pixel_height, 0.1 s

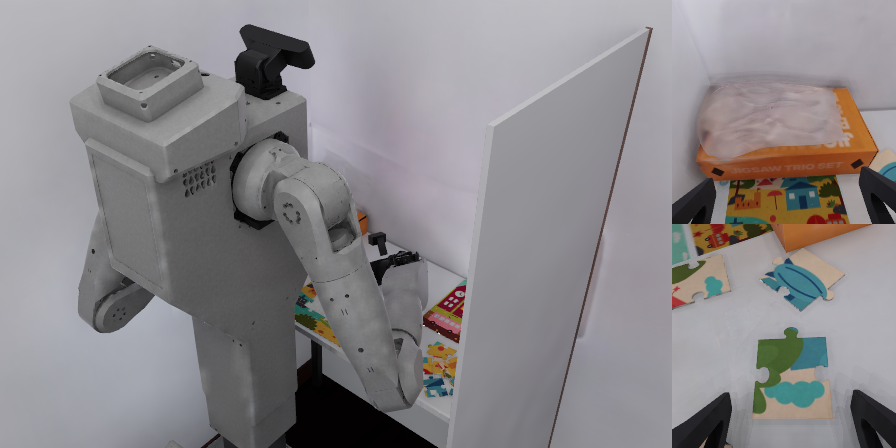R 96 1284 1635, -42 61 67, 87 7 49, 72. L -120 1154 1780, 60 35 72, 76 2 -65, 89. Camera 1307, 0 56 83, 100 0 0

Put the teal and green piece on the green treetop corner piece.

R371274017500500500501 L294206150
